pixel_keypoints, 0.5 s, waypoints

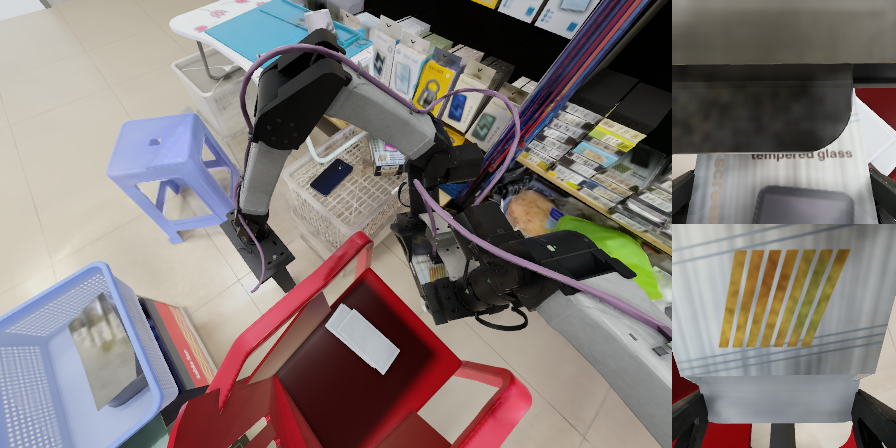R 219 152 469, 0 46 89, 98 -18 9, 75. L 197 60 519, 15 95 25, -98 18 -9, 81. Camera 1044, 0 -47 -88

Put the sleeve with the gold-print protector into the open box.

R643589514590619511633604509 L588460500570549501612536500
